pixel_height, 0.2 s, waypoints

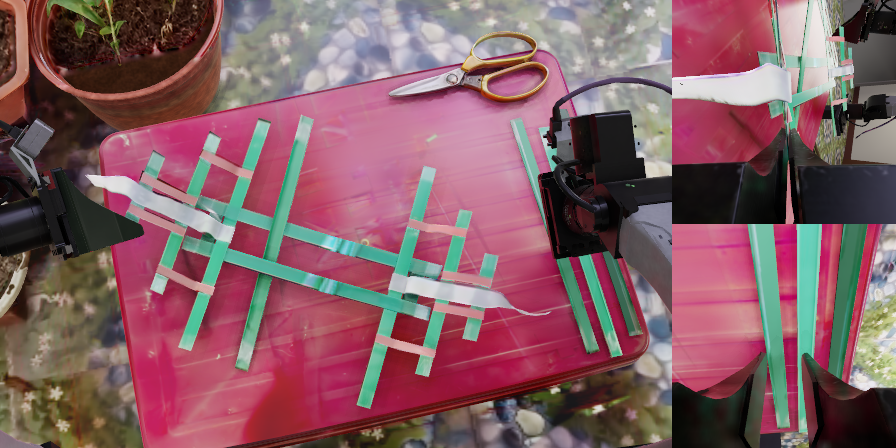R 291 998 277, 1 95 30, 98 -7 17, 28. L -240 937 275, 87 29 39, 39 -89 -21, 2. Camera 1036, 0 96 28, 100 0 0

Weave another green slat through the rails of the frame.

R561237034502492508501 L131227099501500499498
